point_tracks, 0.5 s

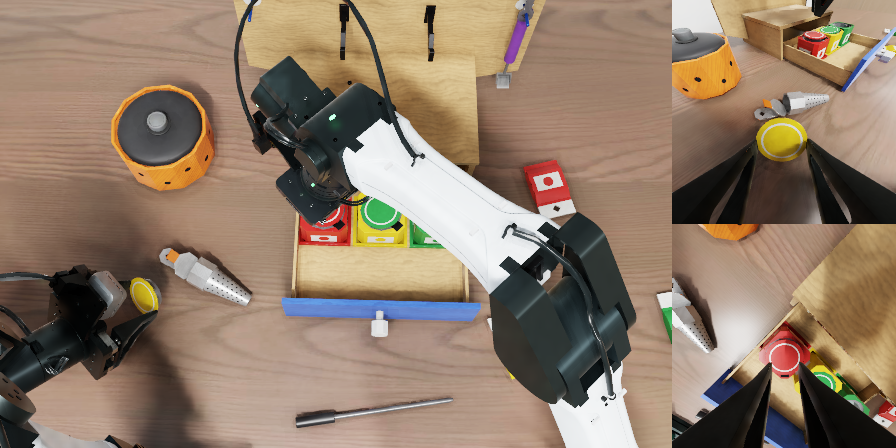R -19 -39 873, -12 18 98, 73 -65 21, 27. L -251 98 891, 64 -39 67, 69 67 -27, 51. Camera 915, -2 -35 -94
0: (330.9, 166.8, 0.756)
1: (306.1, 204.7, 0.868)
2: (334.4, 180.3, 0.878)
10: (49.0, 351.1, 0.811)
11: (153.4, 322.7, 0.882)
12: (118.4, 282.9, 0.901)

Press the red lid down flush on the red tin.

0: (330.0, 176.3, 0.785)
1: (310.5, 216.2, 0.896)
2: (337.2, 192.9, 0.906)
10: (49.1, 351.2, 0.811)
11: (152.5, 321.7, 0.882)
12: (119.5, 284.0, 0.900)
